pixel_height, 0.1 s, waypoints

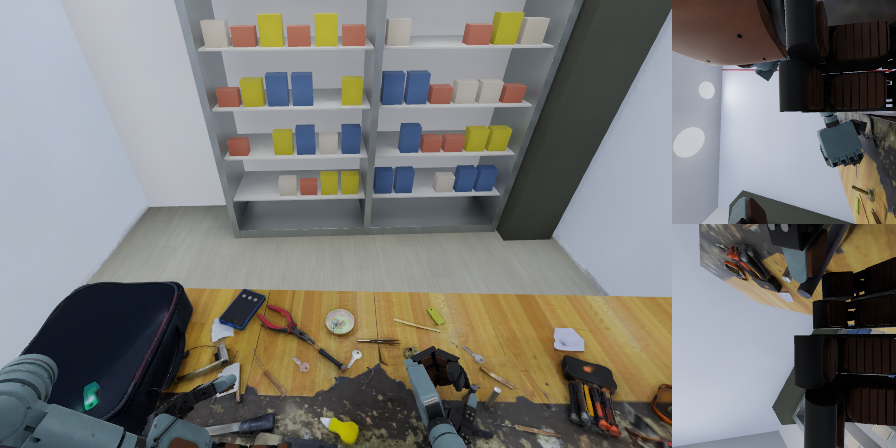R 253 617 297, 98 -7 21, 21 -4 -98, 8, tips -71 -81 100, -71 -105 108, -43 -100 95, -14 -81 61, 5 -92 53. L -130 507 193, 76 -61 22, 64 65 -39, 146, tips -82 47 121, -117 209 88, -92 222 82, -12 82 61, 8 92 53. Base. Camera 695, 0 61 79, 100 0 0

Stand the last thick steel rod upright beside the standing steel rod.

R472387071498500503498t500500500i500500500m500501499r500500500l500500500 L247422189500499500501t501499500i501499501l500500500 B500500500
